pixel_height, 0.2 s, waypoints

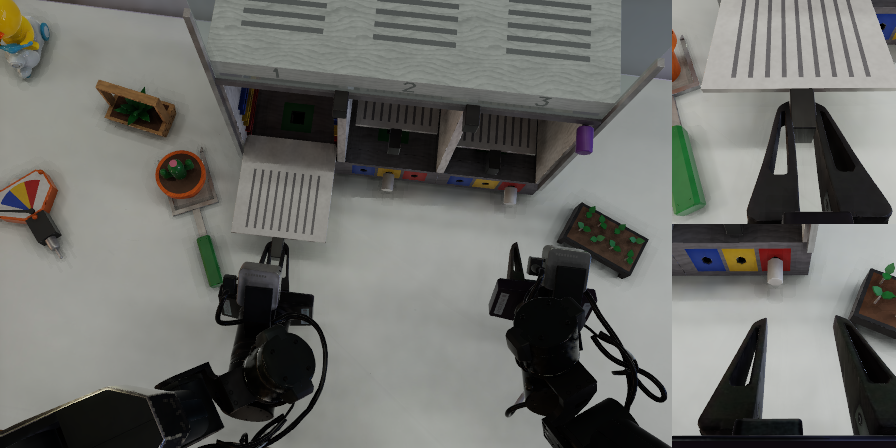R 237 773 166, 11 50 86, 99 0 -12, 41. L -73 790 172, 11 34 93, 99 1 -12, 14. Camera 855, 0 97 26, 100 0 0

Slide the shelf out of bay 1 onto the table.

R534255082500500500501 L276284066501502499486
